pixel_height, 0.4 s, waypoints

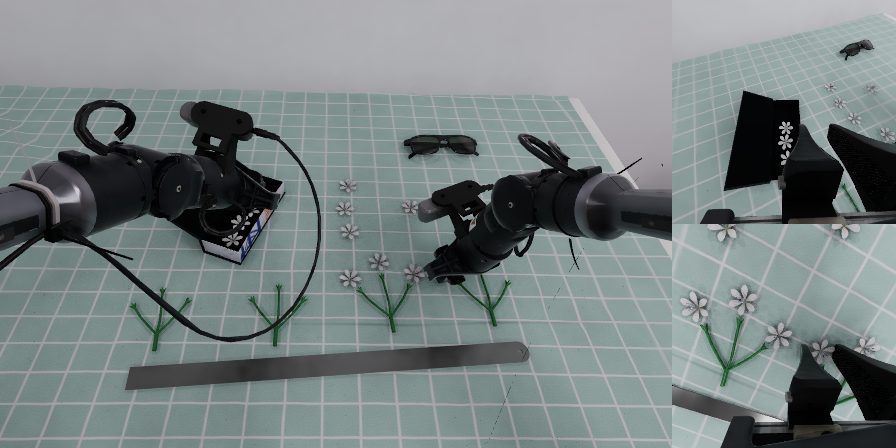R 196 527 338, -12 96 24, 90 1 43, 35. L -110 420 404, 24 70 67, 94 1 -35, 29. Camera 542, 3 78 63, 100 -4 0

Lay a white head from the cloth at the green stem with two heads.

R442227057500508501501 L246187089468498512499
